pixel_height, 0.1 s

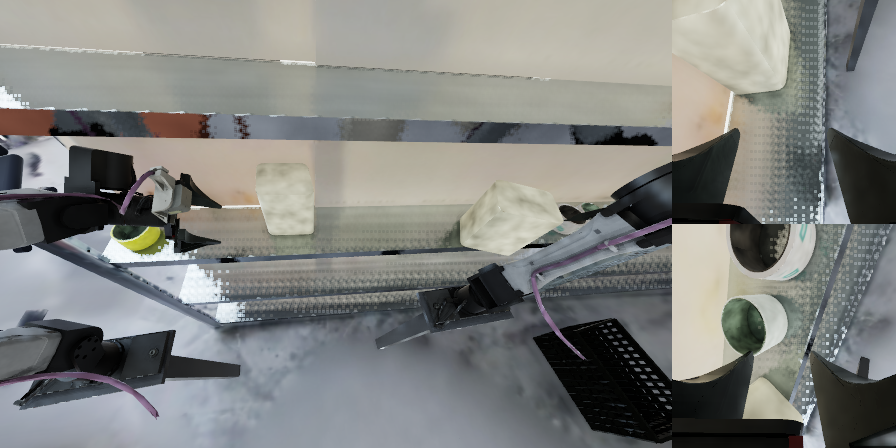R 728 467 343, 35 75 57, 30 49 -82, 56. L -244 437 289, 86 43 26, 16 25 -95, 87. Camera 557, 7 82 57, 100 -8 0

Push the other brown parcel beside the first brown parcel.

R562232077508503533506 L214226112498498502501
